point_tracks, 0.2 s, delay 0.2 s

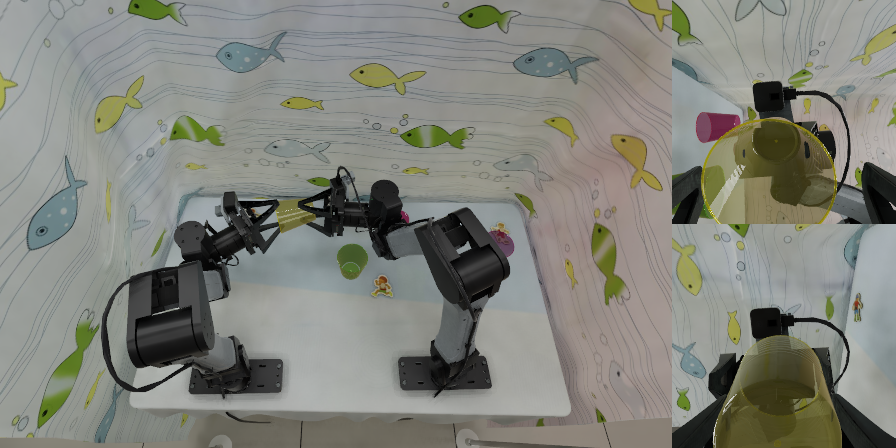R -69 -28 822, -100 -6 3, -1 50 87, 61. L -135 -17 807, 83 -48 28, 3 -46 -89, 98. Camera 891, 2 -50 -87
0: (358.2, 214.9, 0.819)
1: (304.2, 201.9, 0.787)
2: (306.5, 220.7, 0.857)
10: (226.1, 243.2, 0.774)
11: (271.9, 202.8, 0.755)
12: (278.3, 228.2, 0.859)

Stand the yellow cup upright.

0: (358.1, 214.8, 0.819)
1: (304.2, 202.1, 0.789)
2: (306.4, 219.9, 0.855)
10: (229.9, 244.1, 0.779)
11: (274.5, 203.4, 0.768)
12: (280.5, 227.3, 0.860)
